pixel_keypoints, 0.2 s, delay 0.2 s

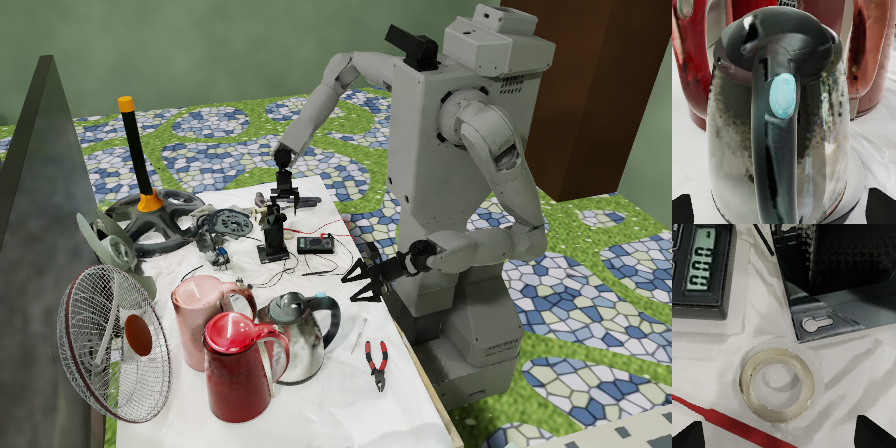R -184 -38 1923, 7 98 -18, -100 6 -7, 61. L 36 168 1360, -91 41 -5, -29 -55 78, 69. Camera 1131, 0 -83 -56

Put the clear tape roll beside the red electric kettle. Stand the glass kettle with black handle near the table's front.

R450451500463498500438499500 L541575504493588503506623499
